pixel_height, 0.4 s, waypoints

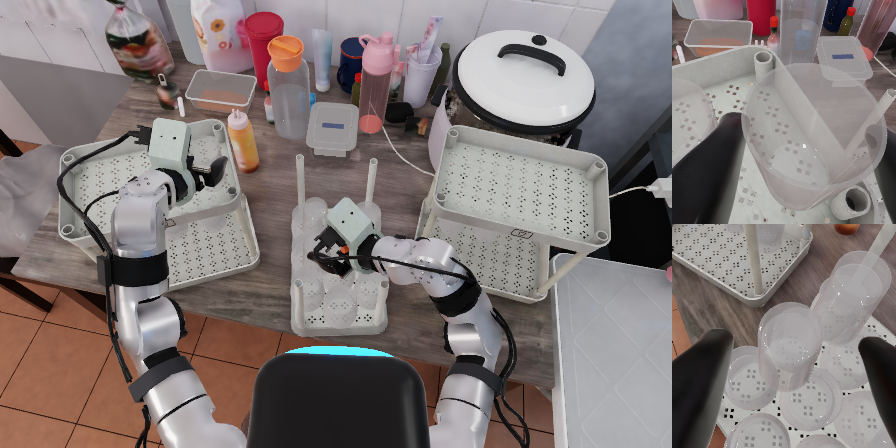R 0 660 354, -62 59 51, 64 0 77, 63. L -208 564 457, 20 47 86, 98 -3 -22, 58. Camera 907, 2 86 51, 100 -2 0

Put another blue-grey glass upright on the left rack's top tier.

R328241242498500499502 L200158342501497502483
